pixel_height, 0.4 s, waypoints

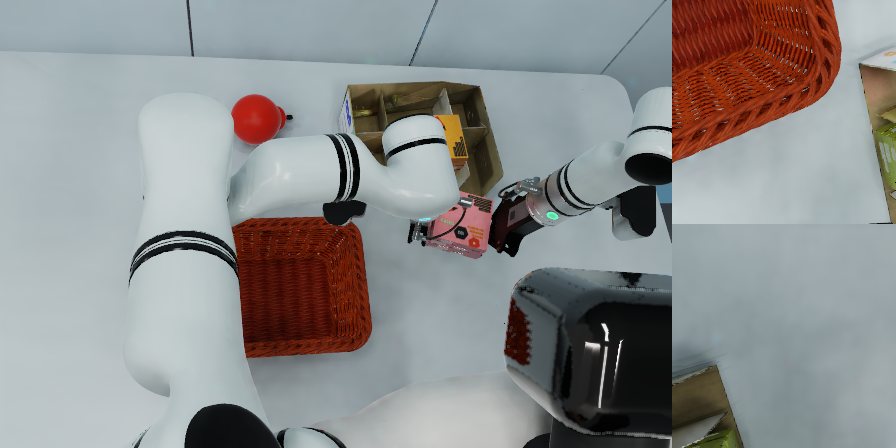R 341 784 343, -13 99 11, -19 8 -98, 0. L 245 782 361, 30 92 25, 18 -31 93, 0. Camera 928, 14 91 40, 99 -15 0

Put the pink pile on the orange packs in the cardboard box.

R476174161506484503500 L428170162505484495500
